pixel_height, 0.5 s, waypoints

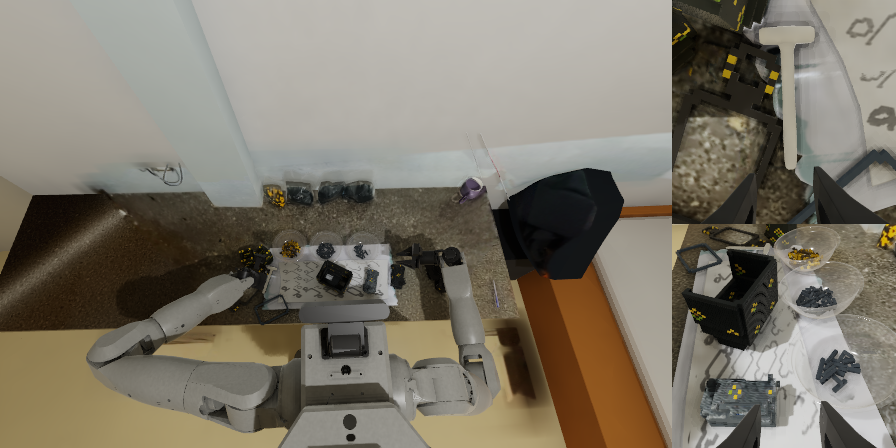R 264 1267 446, -91 40 12, 13 0 99, 31. L -325 1359 381, 7 96 25, 96 0 -28, 29. Camera 1465, 0 90 43, 100 0 0

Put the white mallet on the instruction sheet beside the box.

R399258198500500500501 L267280017499502500502
